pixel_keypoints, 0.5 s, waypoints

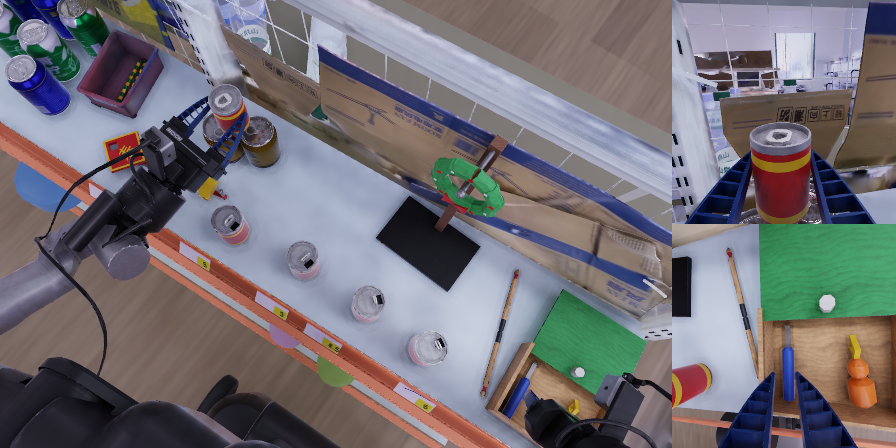R 301 267 729, 0 -15 99, 79 60 9, 20. L -172 -182 777, 65 -76 5, 75 63 -19, 52. Camera 843, 0 -29 -96

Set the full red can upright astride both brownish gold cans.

R738837500690755500708775500 L346418511409351512382318509
